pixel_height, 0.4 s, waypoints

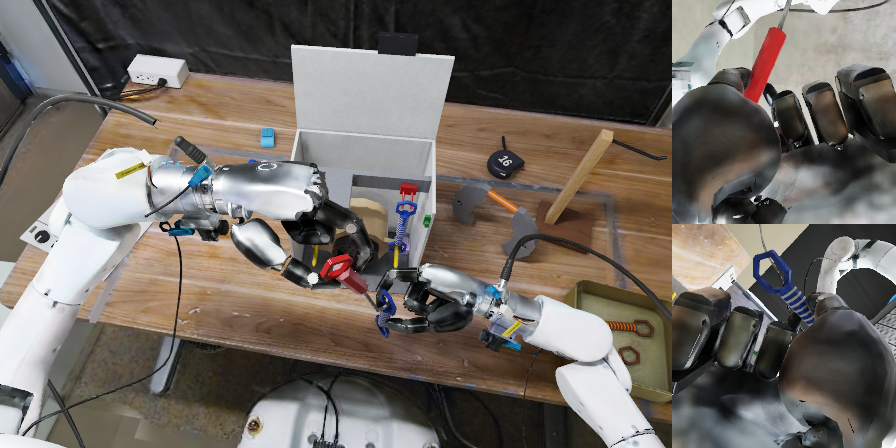R 71 652 264, -89 0 -45, 45 0 -89, 14, tips 7 -146 239, 6 -167 239, 13 -140 144, 30 -147 140, 45 -146 123. L 10 441 223, 64 49 -59, 77 -37 52, 15, tips -37 146 235, -38 171 236, -17 145 148, 0 152 138, 18 158 127. Camera 887, 0 84 54, 100 0 0

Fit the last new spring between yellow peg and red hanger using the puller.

R382320228500500501486 L346275446500500500485t500500500i500499500
